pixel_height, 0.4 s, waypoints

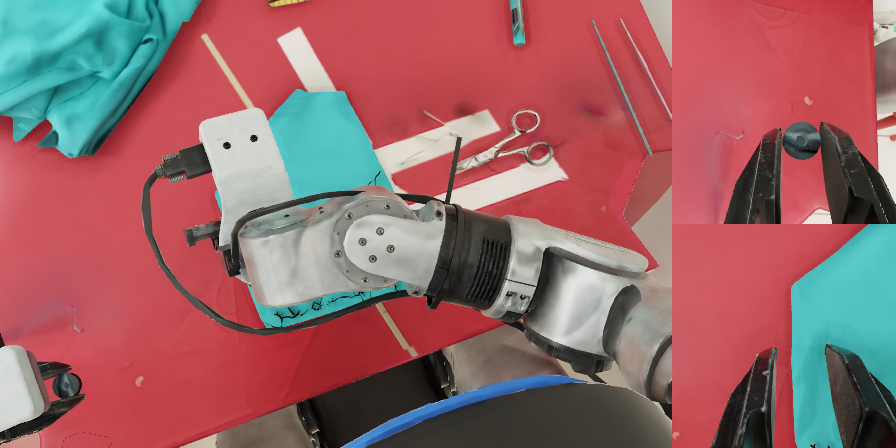R -78 710 122, -30 91 27, 93 21 31, 24. L -202 681 -4, 62 75 25, 39 -1 -92, 17. Camera 749, 0 99 17, 100 0 0

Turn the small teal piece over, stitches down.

R229231037500502502501 L063386068500500500486
